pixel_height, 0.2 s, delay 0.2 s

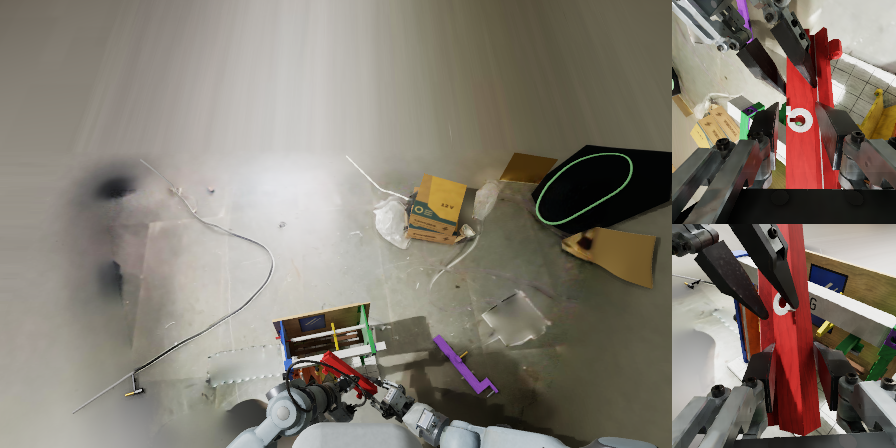R 50 1315 257, -76 35 55, 56 -10 82, 30. L 26 1283 252, 48 80 37, -71 60 -36, 28. Camera 1564, -1 87 50, 100 2 0

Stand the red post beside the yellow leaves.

R363382248500500499470 L354381276500503499501
